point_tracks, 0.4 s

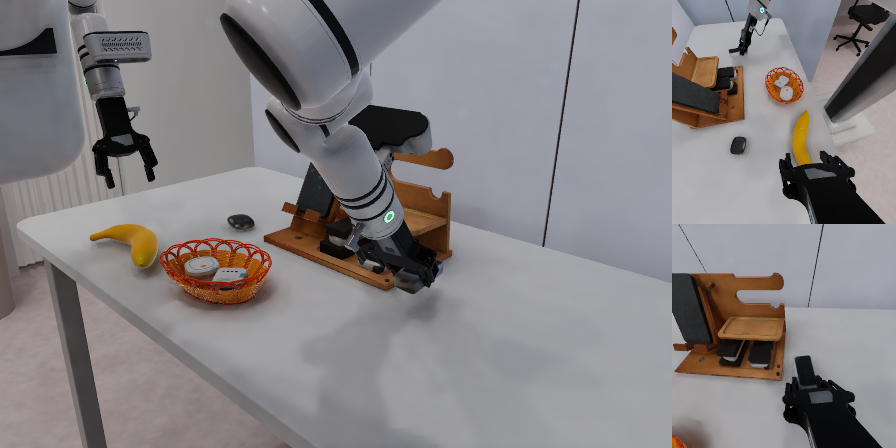R 102 66 727, 37 53 76, 81 21 -54, 38. L -347 -79 924, 26 97 1, -79 22 -57, 61. Camera 371, 0 -94 -35
0: (385.1, 225.7, 0.636)
1: (393.6, 267.9, 0.743)
2: (432.2, 279.3, 0.712)
10: (111.7, 108.3, 0.923)
11: (105.6, 181.3, 0.901)
12: (153.9, 173.2, 0.947)

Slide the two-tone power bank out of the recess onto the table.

0: (402.9, 243.3, 0.619)
1: (412.7, 285.8, 0.722)
2: (443.7, 294.9, 0.699)
10: (111.7, 108.4, 0.923)
11: (105.3, 181.5, 0.900)
12: (154.2, 173.3, 0.947)
